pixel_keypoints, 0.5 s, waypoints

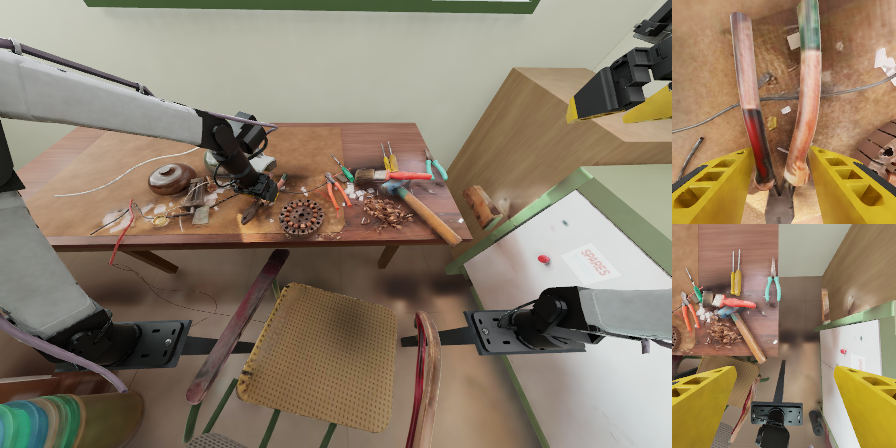R 427 -173 296, -5 12 99, 100 -2 5, 94. L -226 -86 576, 6 37 93, 95 25 -16, 52. Camera 459, 1 -56 -83

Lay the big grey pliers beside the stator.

R903204500 L411425532434462533426458521
